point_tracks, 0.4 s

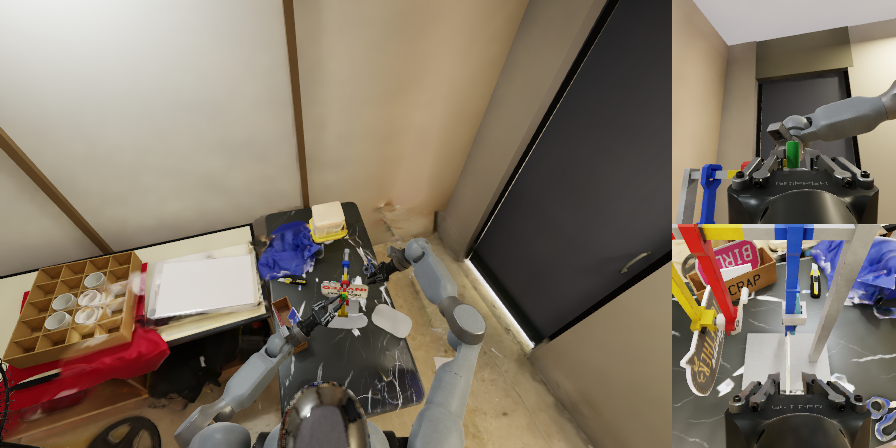R 147 253 1342, -58 51 64, 8 -75 66, 26. L 21 281 1133, 78 -62 0, 51 65 -56, 26. Camera 1398, 1 -66 -75
0: (387.5, 269.7, 1.265)
1: (369.0, 285.2, 1.327)
2: (369.0, 276.2, 1.357)
10: (316.7, 318.4, 1.133)
11: (344.7, 303.4, 1.120)
12: (338.3, 293.8, 1.146)

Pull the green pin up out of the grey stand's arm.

0: (388.1, 269.4, 1.263)
1: (369.5, 284.8, 1.325)
2: (369.5, 276.0, 1.355)
10: (317.1, 317.8, 1.134)
11: (343.3, 300.1, 1.128)
12: (340.6, 295.9, 1.140)
